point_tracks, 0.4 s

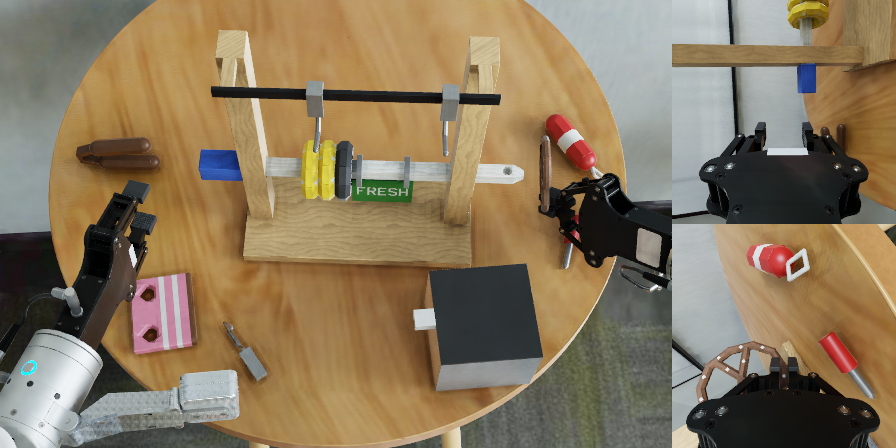R 210 -20 935, -68 -33 66, 10 85 52, 6. L -171 -8 834, 27 -78 57, -2 59 81, 36. Camera 877, -2 -45 -89
0: (667.4, 246.1, 0.856)
1: (554.8, 191.6, 0.928)
2: (554.4, 214.6, 0.942)
10: (77.7, 332.2, 0.766)
11: (141.3, 233.6, 0.857)
12: (131.7, 194.3, 0.811)

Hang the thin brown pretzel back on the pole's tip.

0: (664.6, 261.3, 0.864)
1: (549.4, 206.8, 0.930)
2: (547.0, 225.1, 0.940)
10: (77.9, 332.4, 0.766)
11: (141.5, 234.0, 0.857)
12: (131.8, 194.1, 0.811)
